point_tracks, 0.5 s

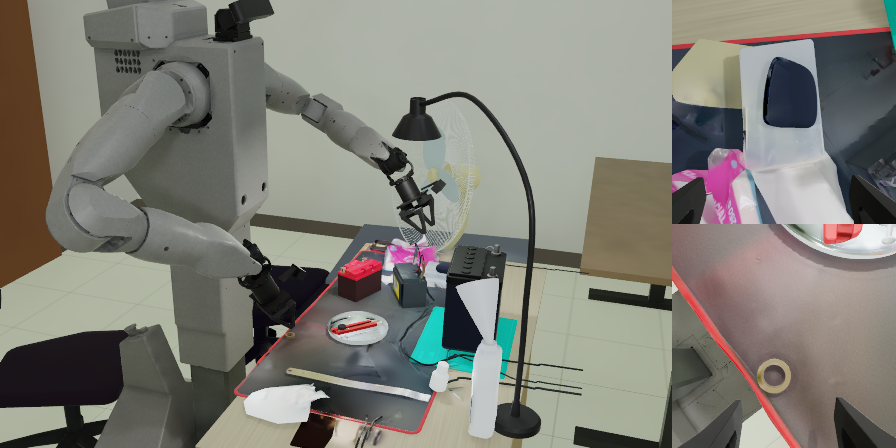R -124 234 1810, 39 73 55, 54 30 -79, 49. L 259 6 2115, 48 88 5, -45 30 -84, 75. Camera 896, 0 -94 -34
0: (263.0, 286.5, 1.744)
1: (278.4, 314.8, 1.837)
2: (292.2, 326.2, 1.783)
10: (407.1, 188.8, 2.109)
11: (421.1, 231.1, 2.075)
12: (432.8, 221.1, 2.155)

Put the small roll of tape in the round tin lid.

0: (261.6, 289.4, 1.787)
1: (285.0, 317.8, 1.870)
2: (289.5, 331.5, 1.807)
10: (406.3, 189.8, 2.110)
11: (420.2, 232.0, 2.076)
12: (432.0, 222.0, 2.156)
